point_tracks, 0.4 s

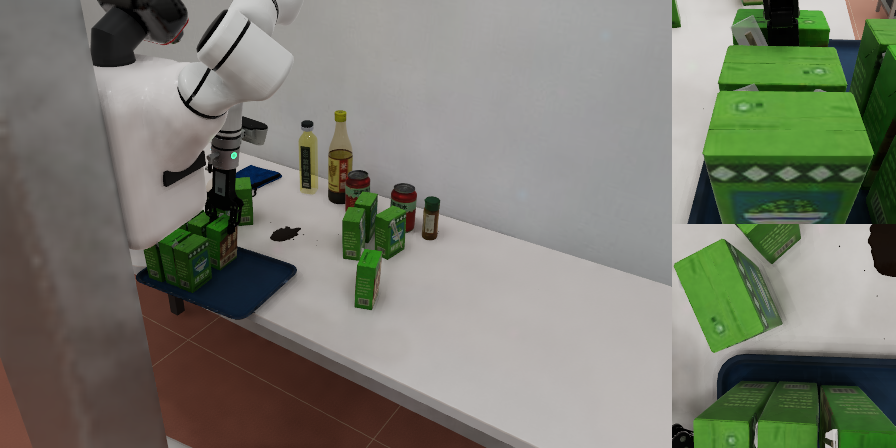R -244 -1 1349, -12 88 47, 87 32 -38, 41. L -365 71 1409, 63 78 5, -49 44 -75, 0. Camera 788, 0 -86 -51
0: (224.3, 172.3, 1.293)
1: (211.2, 218.9, 1.360)
2: (233.9, 228.0, 1.337)
10: (138.8, 214.0, 1.404)
11: (170.0, 257.8, 1.402)
12: (176.2, 253.6, 1.417)

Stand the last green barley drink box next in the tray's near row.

0: (226.8, 156.0, 1.271)
1: (210.7, 203.4, 1.341)
2: (239.9, 214.3, 1.312)
10: (138.8, 214.0, 1.404)
11: (170.1, 257.9, 1.402)
12: (176.2, 253.6, 1.417)
